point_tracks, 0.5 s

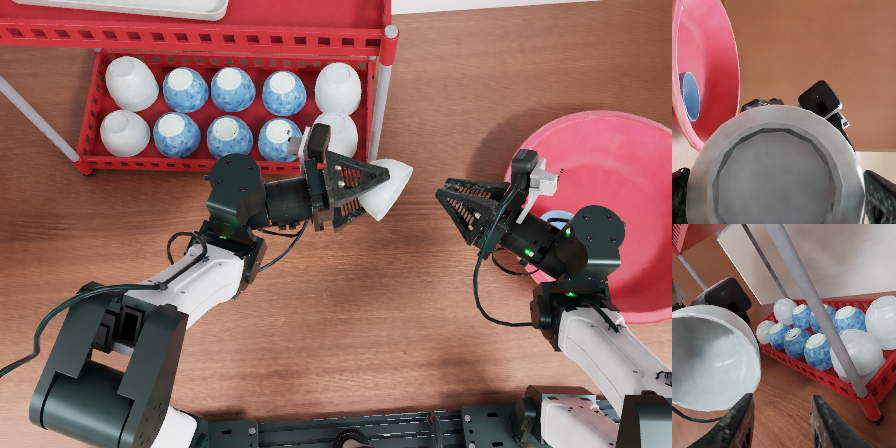R 153 -44 741, -81 -53 24, 52 -49 70, 27. L 52 -49 725, 98 -17 7, 1 -31 -95, 77. Camera 899, 0 -33 -95
0: (531.3, 238.8, 0.712)
1: (443.7, 198.7, 0.725)
2: (456.9, 183.2, 0.758)
10: (284.7, 202.4, 0.716)
11: (378.7, 171.6, 0.679)
12: (372.8, 199.6, 0.771)

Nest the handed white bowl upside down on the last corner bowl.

0: (569.7, 276.7, 0.630)
1: (465.4, 220.5, 0.676)
2: (537.2, 192.8, 0.718)
10: (226.7, 242.0, 0.695)
11: (293.5, 175.1, 0.729)
12: (277.5, 186.8, 0.777)
